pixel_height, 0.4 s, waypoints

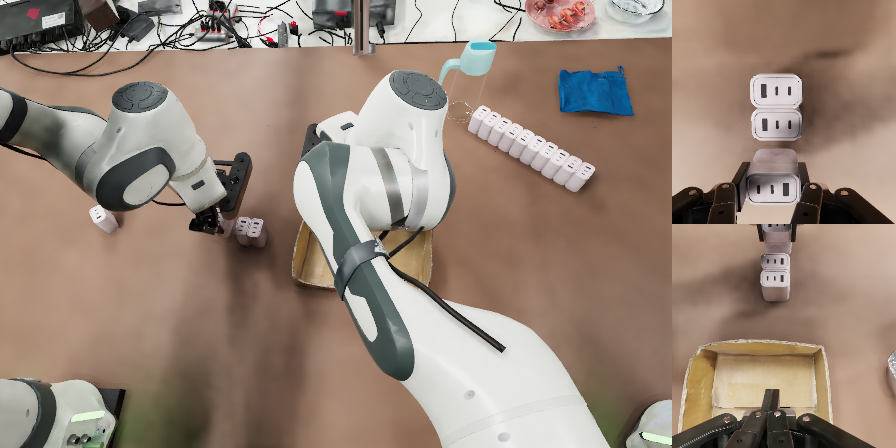R -44 647 352, -33 94 6, 17 0 99, 0. L -280 719 392, 0 100 0, -18 0 -98, 44. Camera 782, -5 89 46, 100 5 0

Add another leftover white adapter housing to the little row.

R331217135 L221222062500500500460
